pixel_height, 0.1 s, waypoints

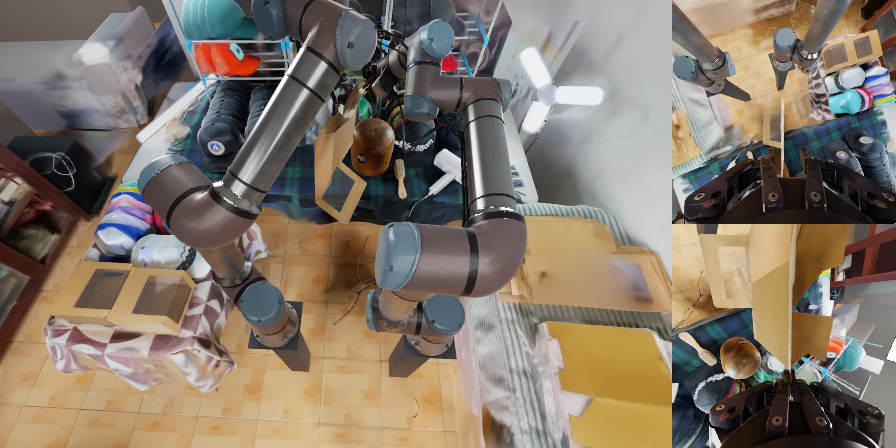R 78 597 861, -41 72 56, -71 -64 30, 3. L -39 541 694, -7 100 4, -92 -8 39, 43. Camera 1073, -2 85 53, 100 3 0

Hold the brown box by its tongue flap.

R367085476500500500497 L330113512499500499477
